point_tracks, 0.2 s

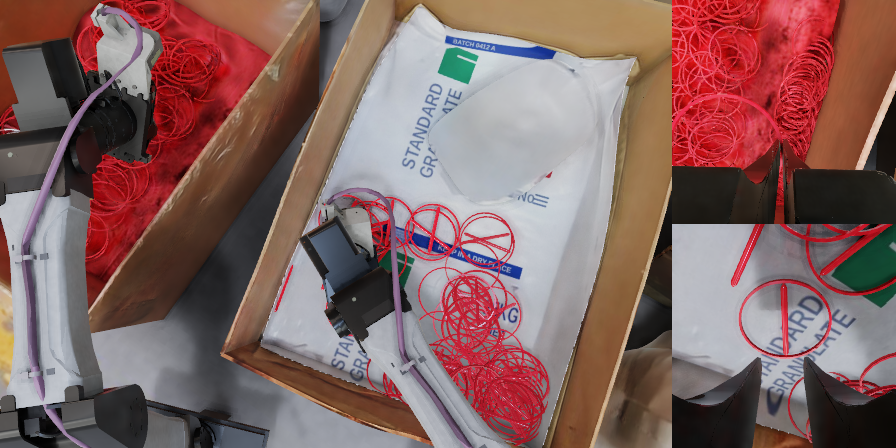R 25 119 855, -5 -2 100, 99 -16 5, 31. L -249 -129 745, 22 -42 88, 94 34 -7, 2. Camera 1097, 0 -17 -98
0: (359.9, 316.3, 0.736)
1: (336.2, 304.5, 0.854)
2: (368.8, 298.8, 0.857)
10: (96.9, 155.4, 0.639)
11: (157.9, 130.2, 0.744)
12: (142.8, 124.7, 0.746)

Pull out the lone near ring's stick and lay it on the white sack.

0: (356.6, 316.5, 0.744)
1: (336.3, 305.8, 0.864)
2: (367.8, 300.6, 0.865)
10: (72.8, 148.1, 0.633)
11: (139.6, 119.6, 0.735)
12: (126.1, 114.0, 0.736)
